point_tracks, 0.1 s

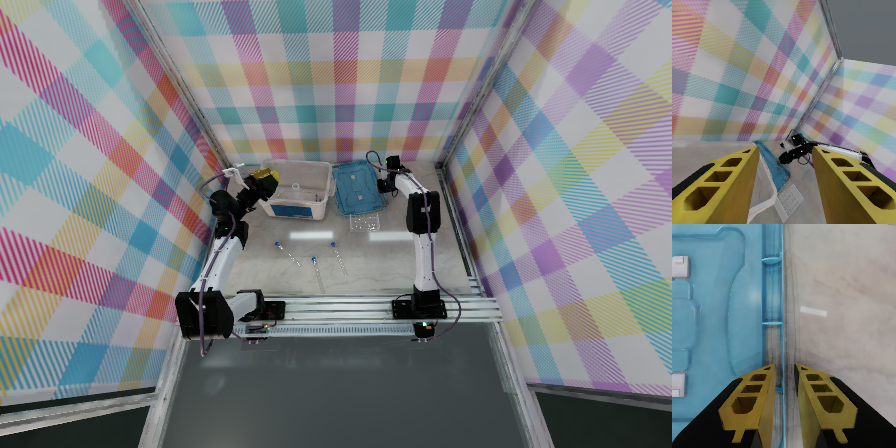R 238 -181 1188, -10 4 99, 97 -20 10, 19. L -210 -166 765, 60 -77 23, 64 28 -72, 50. Camera 963, -2 -51 -86
0: (391.3, 182.8, 1.068)
1: (379.7, 188.7, 1.186)
2: (387.1, 187.3, 1.190)
10: (245.8, 200.4, 0.738)
11: (276.0, 174.1, 0.740)
12: (266.5, 171.4, 0.790)

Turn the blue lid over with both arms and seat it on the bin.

0: (390.7, 183.3, 1.081)
1: (379.3, 188.4, 1.199)
2: (386.5, 186.9, 1.203)
10: (245.8, 200.4, 0.738)
11: (276.0, 174.1, 0.740)
12: (266.6, 171.4, 0.790)
